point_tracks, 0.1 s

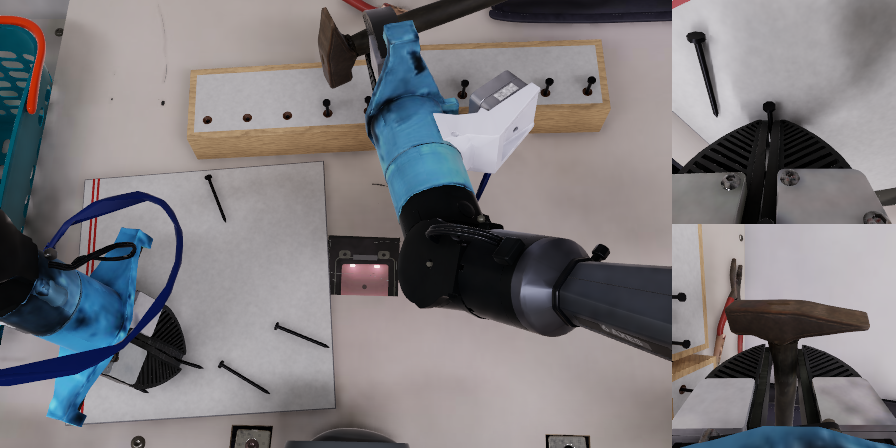R 36 -160 661, -18 -80 58, -9 -57 -82, 20. L -155 121 709, 40 40 82, 29 -91 31, 2. Camera 708, -7 -37 -93
0: (410.9, 139.4, 0.592)
1: (378.5, 54.4, 0.678)
2: (376.3, 18.8, 0.645)
10: (80.1, 316.1, 0.610)
11: (171.7, 344.9, 0.712)
12: (163.4, 367.3, 0.705)

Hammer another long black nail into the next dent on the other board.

0: (410.9, 139.4, 0.592)
1: (378.1, 45.9, 0.670)
2: (376.9, 28.0, 0.653)
10: (72.1, 336.0, 0.581)
11: (167.5, 335.9, 0.690)
12: (158.9, 356.8, 0.689)
